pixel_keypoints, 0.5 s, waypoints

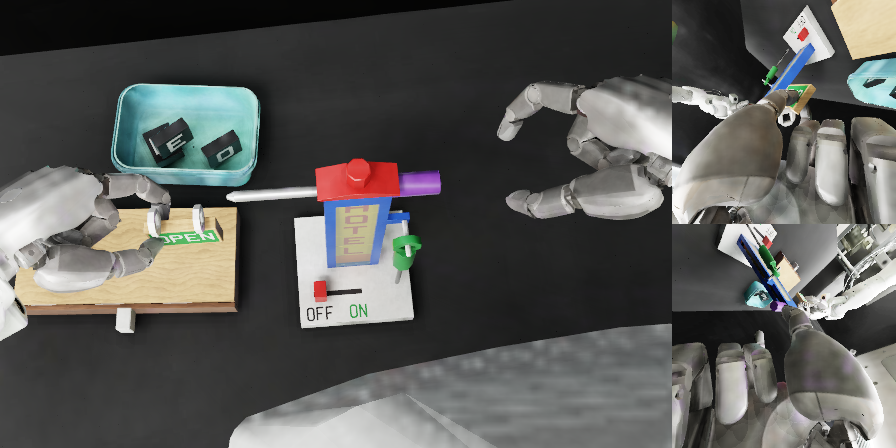R 155 -46 630, -61 27 75, 5 95 -30, 47, tips -51 -68 199, -49 -126 200, -24 -79 96, -4 -83 91, 16 -88 80. L -163 8 699, 69 21 69, -3 -95 31, 9, tips -39 85 192, -41 102 193, -25 76 99, -5 79 94, 14 82 84. Camera 871, 0 -31 -95

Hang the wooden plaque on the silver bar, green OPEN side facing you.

R815337500679359501688478499t500499500i500501500l500500500 L203448497329480494327518496t500500500
